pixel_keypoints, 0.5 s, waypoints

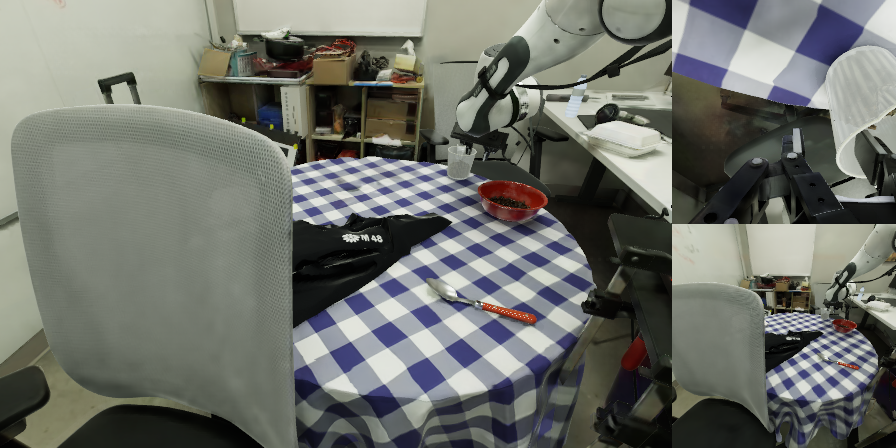R 427 -210 1067, 18 52 84, -84 -36 41, 42. Camera 470, 0 -85 -53

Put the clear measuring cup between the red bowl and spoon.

R645356511647404511628396510
